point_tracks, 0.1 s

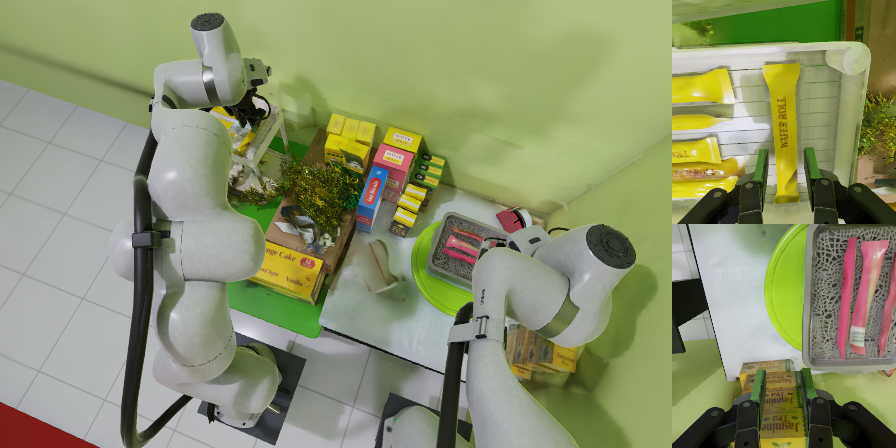R 378 151 808, 0 36 93, 39 -86 33, 35. L -251 -286 1034, 2 35 94, 90 40 -17, 36. Camera 1134, 0 -36 -93
0: (529.7, 279.5, 0.696)
1: (500.0, 302.3, 0.799)
2: (505.6, 279.7, 0.817)
10: (237.9, 97.0, 0.922)
11: (257.5, 128.8, 1.030)
12: (241.0, 122.0, 1.039)

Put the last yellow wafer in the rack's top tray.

10: (224.1, 87.1, 0.854)
11: (246.2, 122.2, 0.962)
12: (228.7, 115.0, 0.971)
